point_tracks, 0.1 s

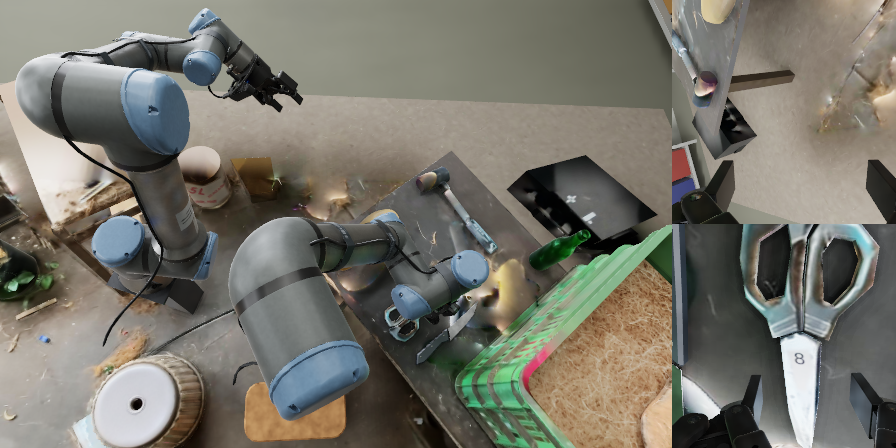R 242 204 1071, -9 38 92, -70 -68 21, 61. L -128 -339 1137, 63 47 62, -71 3 70, 87. Camera 1086, 10 -38 -92
0: (439.9, 289.0, 0.961)
1: (436.3, 309.9, 1.063)
2: (414.0, 288.6, 1.079)
10: (260.4, 77.3, 1.063)
11: (280.2, 110.8, 1.175)
12: (303.7, 101.8, 1.099)

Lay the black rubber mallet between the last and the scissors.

0: (444.2, 284.0, 0.963)
1: (440.4, 304.7, 1.066)
2: (417.0, 284.6, 1.080)
10: (260.4, 77.4, 1.063)
11: (280.2, 110.9, 1.175)
12: (303.7, 101.9, 1.099)
